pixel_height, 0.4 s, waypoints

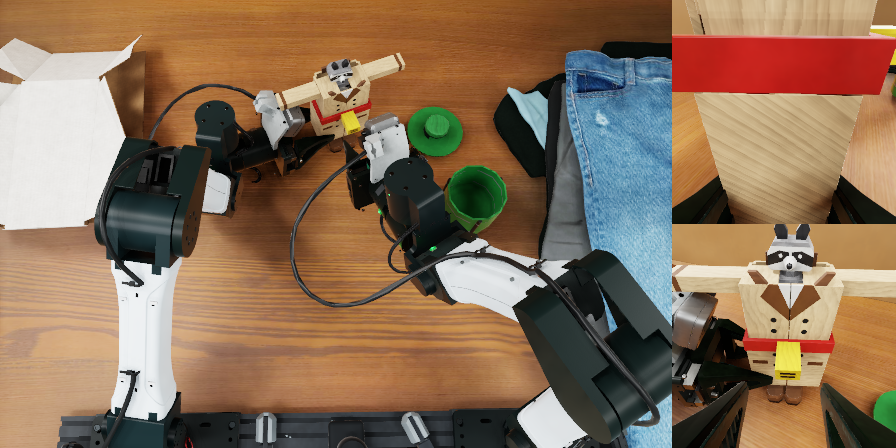R 56 741 379, -36 34 87, 92 -1 38, 45. L -3 829 450, 92 10 39, 39 0 -92, 46. Camera 866, 2 95 32, 100 -2 0

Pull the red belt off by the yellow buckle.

R366145121499502499499 L322127037500500500490
